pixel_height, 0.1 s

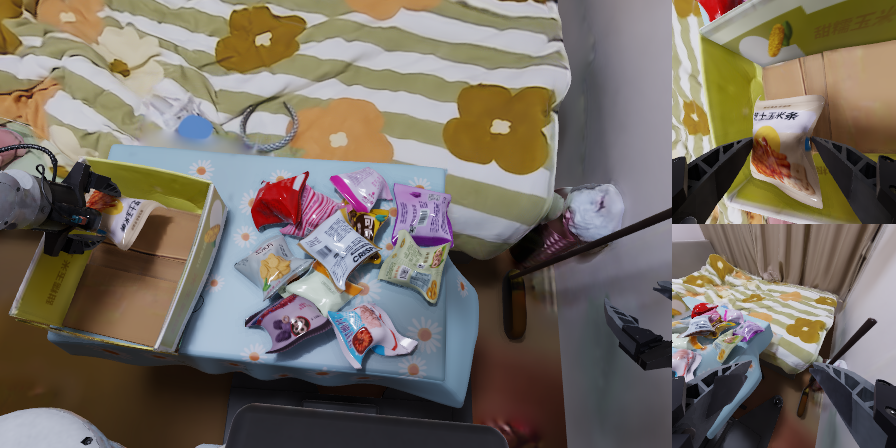R 427 655 131, -27 57 77, 94 0 33, 79. L -398 751 297, 20 95 24, -33 30 -90, 71. Camera 881, 0 94 35, 100 0 0

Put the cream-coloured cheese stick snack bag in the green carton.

L115226090499498500497
